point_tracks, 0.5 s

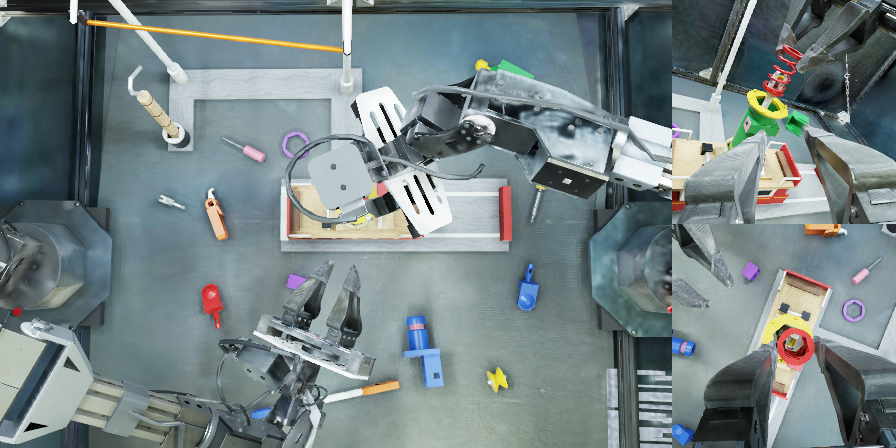R 28 -39 620, -43 27 86, -41 -91 8, 26. L 6 58 656, 32 -94 8, 81 22 -55, 26. Camera 857, -2 -8 -100
0: (418.5, 150.5, 0.516)
1: (368.7, 208.5, 0.618)
2: (352.1, 172.4, 0.622)
10: (308.8, 366.6, 0.645)
11: (356.3, 276.9, 0.643)
12: (325.6, 266.6, 0.668)

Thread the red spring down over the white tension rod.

0: (415.2, 155.3, 0.526)
1: (362.5, 201.9, 0.629)
2: (355.3, 186.5, 0.630)
10: (308.9, 366.6, 0.646)
11: (356.6, 277.0, 0.643)
12: (325.6, 266.6, 0.668)
